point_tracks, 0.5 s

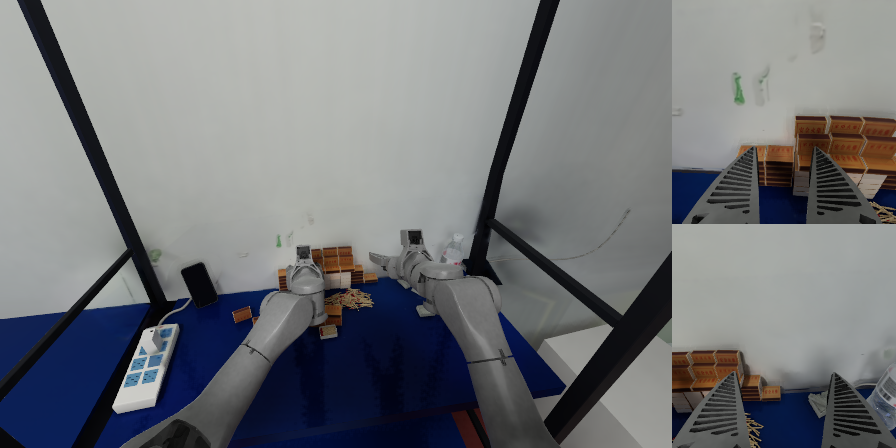R 171 95 832, -8 -6 100, 100 -4 7, 119. L -107 140 883, -16 -4 99, 98 -9 15, 71. Base. Camera 685, 1 -87 -49
0: (404.5, 262.8, 0.712)
1: (369.3, 255.9, 0.827)
2: (413.7, 253.9, 0.837)
10: (304.9, 275.3, 0.764)
11: (317.2, 265.4, 0.890)
12: (289.1, 268.5, 0.876)
base: (0.000, 0.000, 0.000)

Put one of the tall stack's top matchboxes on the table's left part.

0: (404.5, 262.8, 0.713)
1: (369.3, 256.0, 0.827)
2: (413.8, 254.0, 0.837)
10: (312.5, 260.9, 0.774)
11: (324.4, 252.6, 0.899)
12: (296.1, 255.1, 0.886)
